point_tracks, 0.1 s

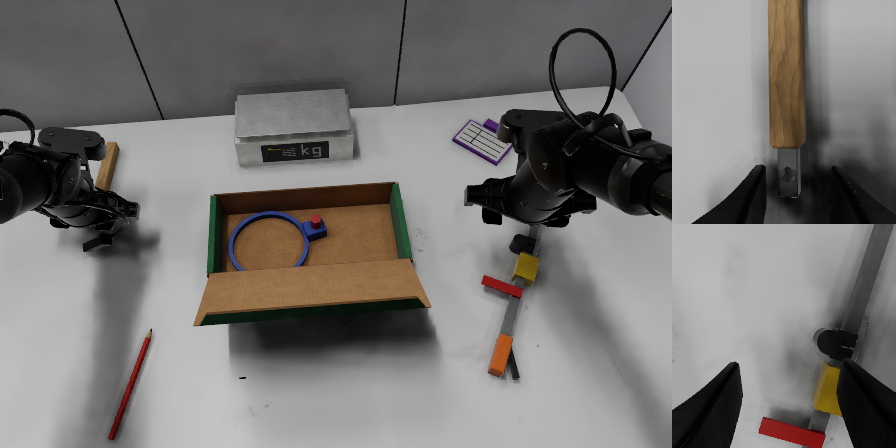R 226 -13 697, 4 24 97, 100 7 -6, 49. L -350 -9 794, -17 22 96, 98 9 15, 31. Camera 677, 0 -55 -84
0: (543.4, 184.7, 0.580)
1: (485.1, 212.2, 0.699)
2: (539.7, 215.7, 0.695)
10: (71.4, 195.9, 0.678)
11: (114.5, 219.4, 0.798)
12: (77.5, 216.2, 0.790)

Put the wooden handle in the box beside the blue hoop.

0: (543.4, 185.0, 0.580)
1: (484.9, 212.4, 0.699)
2: (539.9, 216.0, 0.695)
10: (69.1, 194.6, 0.678)
11: (111.9, 217.8, 0.798)
12: (75.5, 215.0, 0.790)
